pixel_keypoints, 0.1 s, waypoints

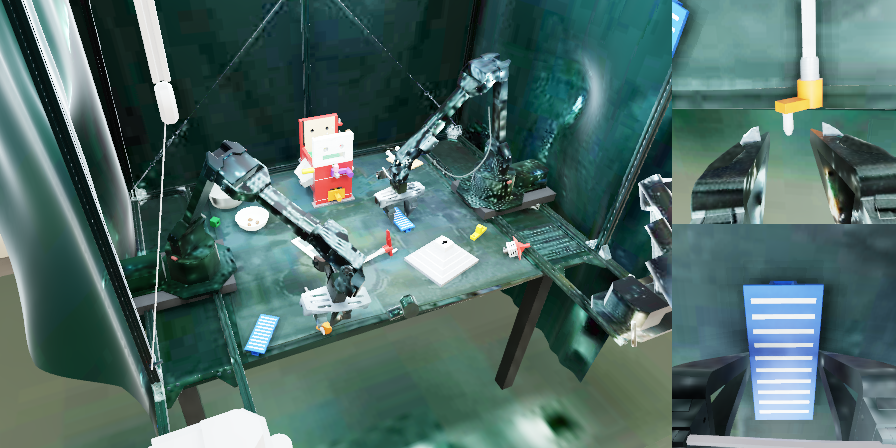R 192 -19 1509, 0 78 62, 91 -26 33, 45. L -21 228 1125, -27 68 68, 91 -6 42, 29. Camera 936, 0 -78 -62

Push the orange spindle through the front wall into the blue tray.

R566442500559492505566490495 L504611511498652509481656511
